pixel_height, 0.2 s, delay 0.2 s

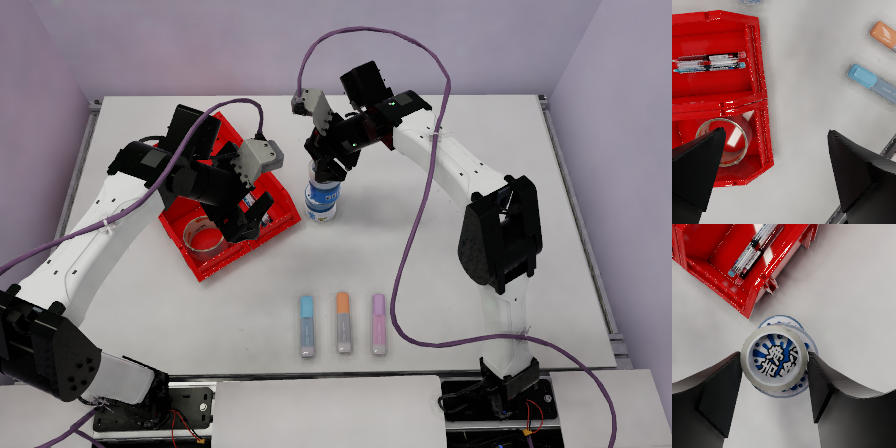R -22 790 594, -70 69 17, 26 3 96, 50. L -155 754 463, 50 81 31, 53 -1 -85, 85. Camera 953, 1 86 51, 100 -1 0

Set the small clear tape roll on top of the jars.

R324164165501502498457 L244213199500500500501
